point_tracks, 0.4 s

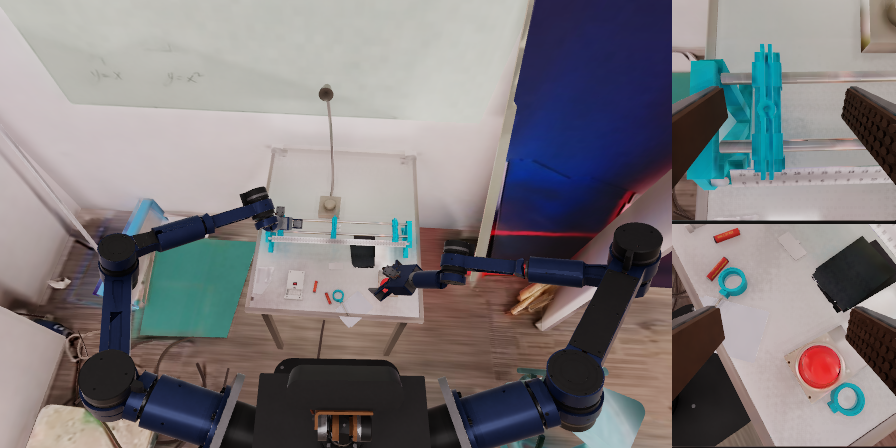R 131 178 1295, -48 13 87, 56 -72 42, 75. L -179 -4 1417, 2 0 100, 100 6 -2, 73. Camera 1334, 1 -50 -87
0: (401.0, 280.0, 1.192)
1: (369.6, 292.1, 1.276)
2: (385.0, 268.8, 1.315)
10: (278.9, 223.0, 1.297)
11: (297.8, 223.7, 1.416)
12: (271.0, 222.2, 1.418)

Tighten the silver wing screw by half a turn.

0: (401.0, 280.0, 1.192)
1: (369.6, 292.2, 1.276)
2: (385.0, 268.8, 1.315)
10: (277.6, 217.6, 1.257)
11: (297.6, 218.7, 1.376)
12: (269.3, 217.1, 1.378)
